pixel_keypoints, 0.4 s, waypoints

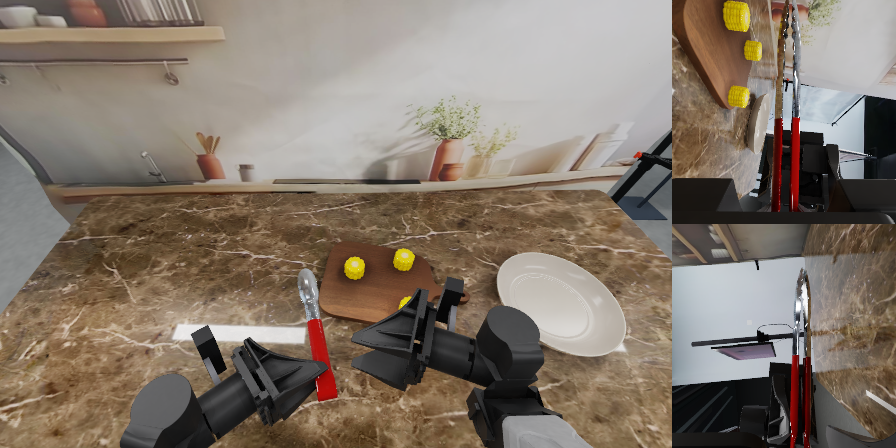R 34 184 431, -93 -22 28, 3 74 67, 74. L -23 214 429, 78 -37 51, 2 -80 -60, 19. Camera 625, 0 -69 -73

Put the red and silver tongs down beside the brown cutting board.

R609744508524675506521721501 L405814481484712483485721460
